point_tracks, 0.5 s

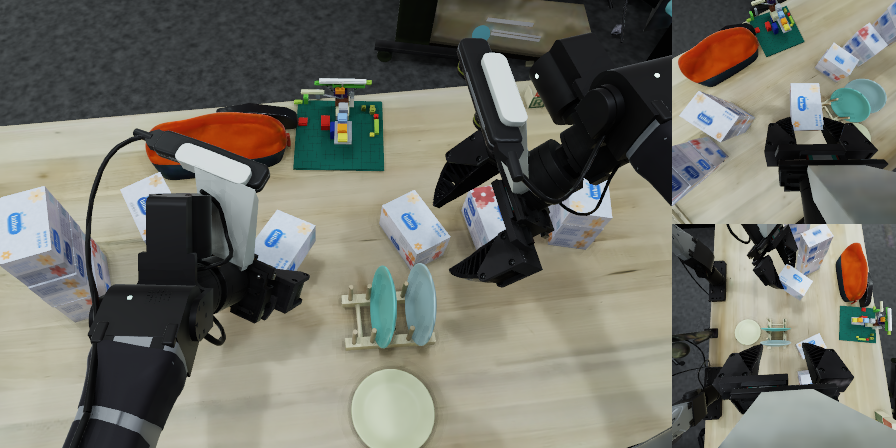R 129 9 619, -65 45 62, -12 -86 50, 85. L -88 52 687, 32 -10 94, 90 36 -26, 56. Camera 768, 0 -49 -87
0: (537.3, 180.2, 0.545)
1: (457.2, 272.0, 0.592)
2: (437.3, 194.6, 0.645)
10: (219.6, 282.6, 0.574)
11: (293.7, 274.9, 0.677)
12: (243.3, 252.9, 0.697)

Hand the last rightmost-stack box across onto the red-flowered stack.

0: (538.8, 177.4, 0.541)
1: (457.8, 269.0, 0.590)
2: (438.8, 191.7, 0.642)
10: (265.6, 210.6, 0.513)
11: (353.2, 254.0, 0.587)
12: (334.2, 209.7, 0.617)
